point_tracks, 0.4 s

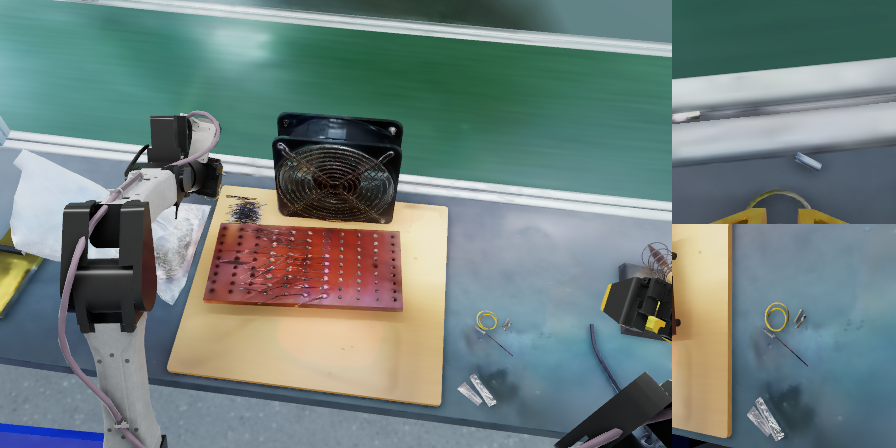R 391 117 810, -39 -2 92, 85 38 37, 94. L -239 -98 1170, 16 -14 98, 97 20 -13, 9. Camera 968, 0 -55 -84
0: (726.6, 331.2, 0.700)
1: (607.0, 299.7, 0.789)
2: (665.9, 328.4, 0.832)
10: (183.0, 175.8, 1.053)
11: (215.8, 172.9, 1.168)
12: (201.1, 170.0, 1.172)

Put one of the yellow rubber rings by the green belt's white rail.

0: (726.7, 330.9, 0.700)
1: (607.0, 299.4, 0.789)
2: (666.0, 328.1, 0.832)
10: (185.0, 180.8, 1.067)
11: (214.9, 179.1, 1.184)
12: (204.1, 177.1, 1.186)
